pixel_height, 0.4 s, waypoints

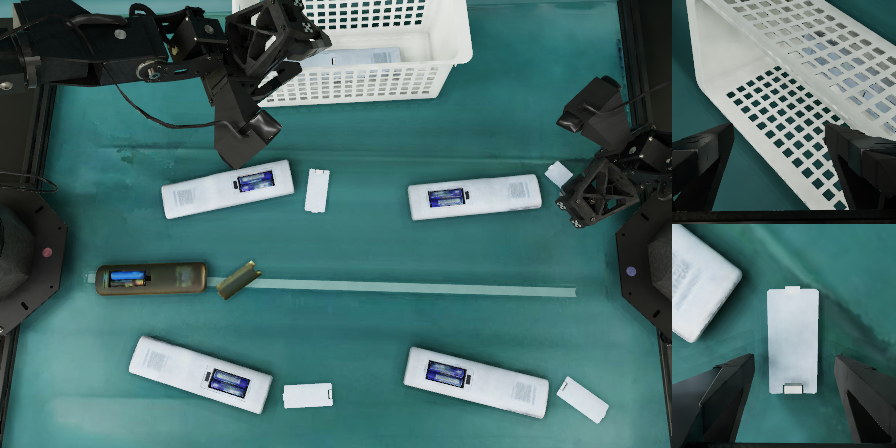R 331 791 275, -20 96 21, 73 0 68, 39. L -36 627 371, 68 65 33, -64 75 -17, 48. Camera 809, 0 96 26, 100 0 0

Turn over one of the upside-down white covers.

R580189010497499496501 L306058182500500500499
